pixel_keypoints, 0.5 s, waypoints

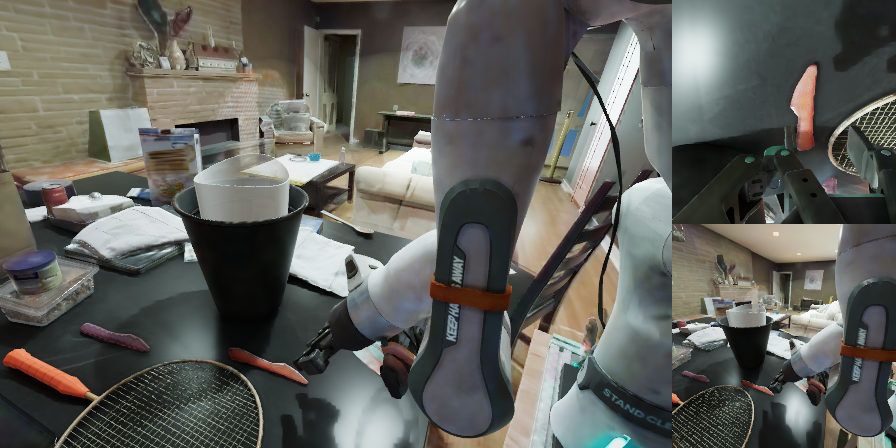R -50 229 566, -58 59 56, -42 37 -83, 42. Camera 522, 6 -91 -41

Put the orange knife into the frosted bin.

R499674565468691557449730554
